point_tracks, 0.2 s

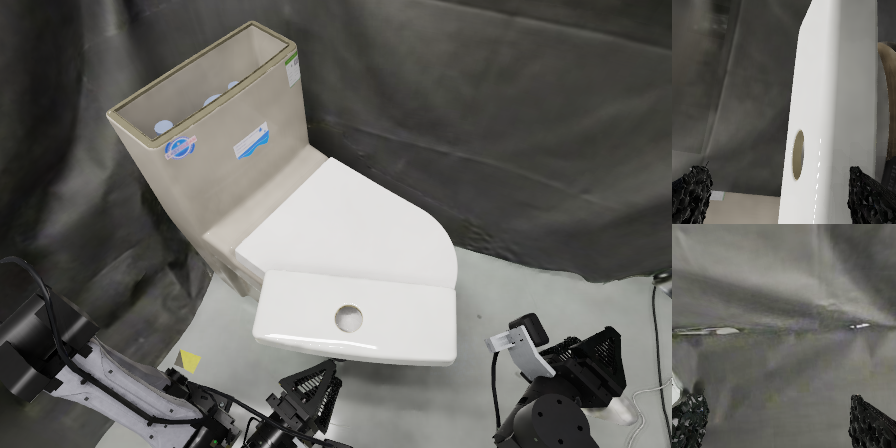R 353 162 560, 71 -58 40, 15 -43 -89, 70. L -8 229 607, 67 -62 40, 12 63 77, 68. Camera 1156, 2 -50 -86
0: (547.6, 407.3, 0.512)
1: (570.2, 346.5, 0.600)
2: (616.8, 335.3, 0.519)
10: (271.7, 444.4, 0.559)
11: (334.4, 386.4, 0.641)
12: (326.7, 366.4, 0.573)

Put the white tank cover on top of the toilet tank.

0: (551.7, 400.3, 0.522)
1: (566.2, 345.6, 0.619)
2: (604.3, 322.5, 0.546)
10: (275.1, 447.6, 0.574)
11: (332.7, 386.5, 0.658)
12: (326.8, 370.5, 0.587)
